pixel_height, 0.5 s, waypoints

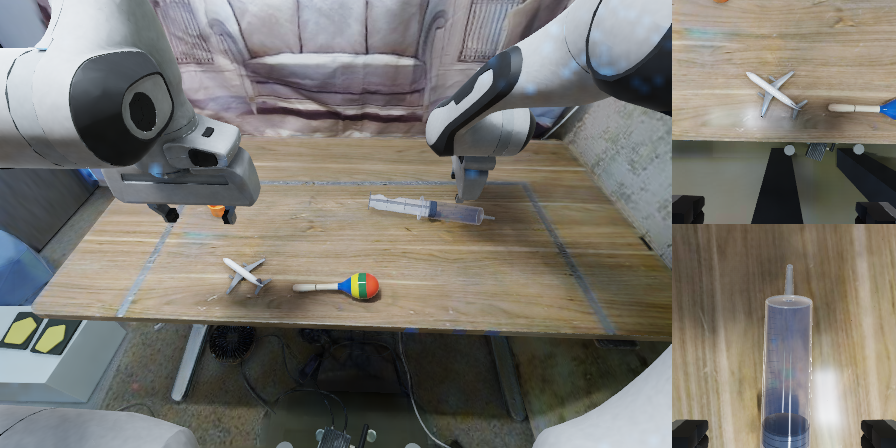R 298 517 613, -1 100 1, -13 1 -99, 78. L -213 339 338, 1 100 -2, 100 -1 -6, 78. Camera 637, -1 73 68, 100 1 0

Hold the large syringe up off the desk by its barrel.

R456188113499501500500
